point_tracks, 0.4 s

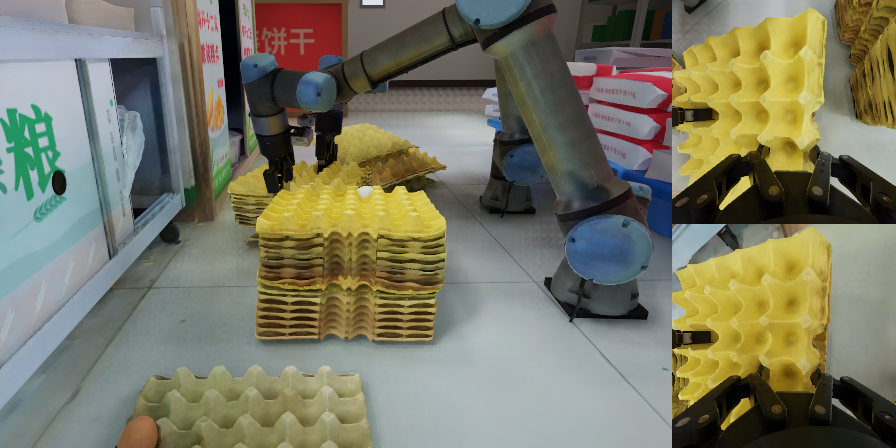R -29 -135 1329, -7 100 -2, 23 3 97, 69. L -122 -77 1159, 11 78 61, -21 62 -75, 68. Camera 453, 0 -94 -33
0: (328.2, 131.6, 1.331)
1: (321.1, 172.8, 1.285)
2: (329.4, 177.0, 1.372)
10: (276.1, 148.1, 1.085)
11: (279.7, 202.8, 1.126)
12: (290.4, 181.9, 1.192)

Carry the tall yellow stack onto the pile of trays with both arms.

0: (328.3, 131.5, 1.331)
1: (323.3, 173.7, 1.306)
2: (327.6, 175.9, 1.351)
10: (276.5, 147.8, 1.085)
11: (282.4, 197.2, 1.142)
12: (288.1, 186.3, 1.176)
